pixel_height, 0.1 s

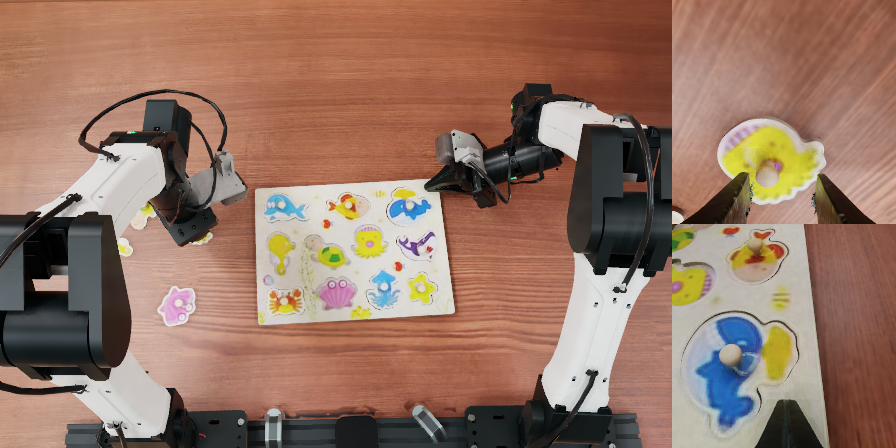R 146 859 363, -83 55 -7, -4 8 100, 0. L -228 850 295, 1 100 -1, 57 -1 -82, 32. Camera 880, -1 94 33, 100 1 0

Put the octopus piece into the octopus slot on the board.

R436199000494498489500 L191213045507498501499
